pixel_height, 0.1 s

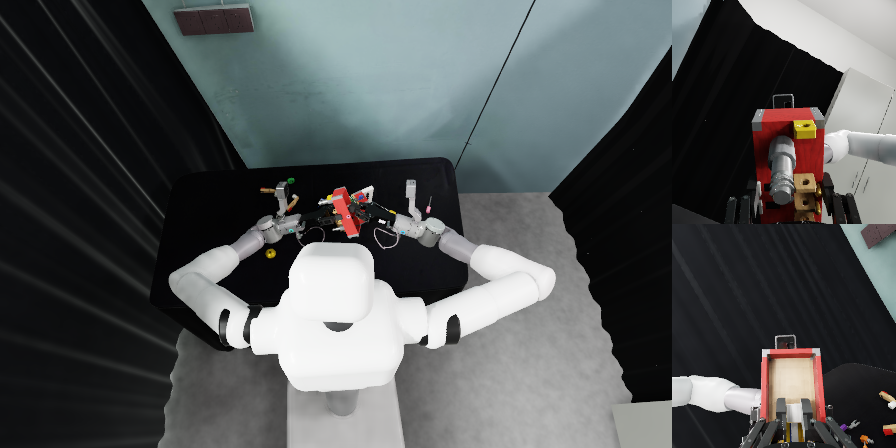R 52 967 593, -95 -16 27, 18 44 88, 13. L 12 990 588, 91 -41 2, -18 -45 -87, 60. Camera 1278, 0 88 48, 100 0 0

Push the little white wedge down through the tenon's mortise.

R351207310500500500487 L339212288500500500459
